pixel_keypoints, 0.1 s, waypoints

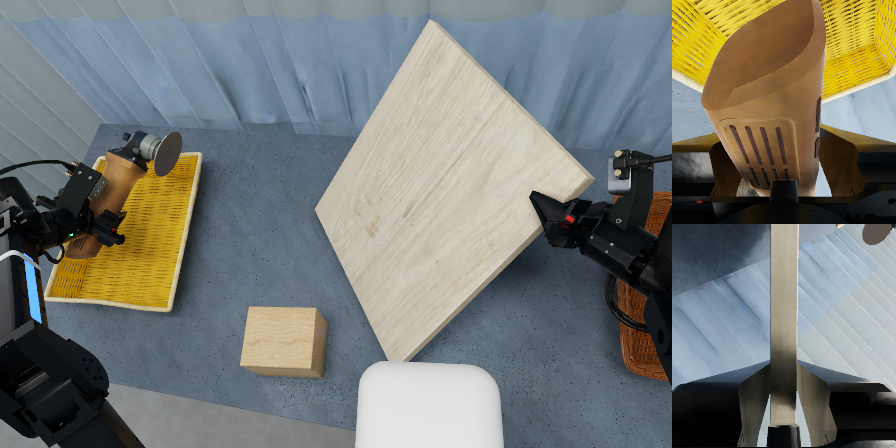R 256 -30 601, -47 -52 72, -82 -5 -57, 17. L -414 -25 888, 26 -25 93, -89 -43 13, 47. Camera 881, -17 -43 -88

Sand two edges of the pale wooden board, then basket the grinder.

R811568483727483479719480495 L229518552278491540287497545
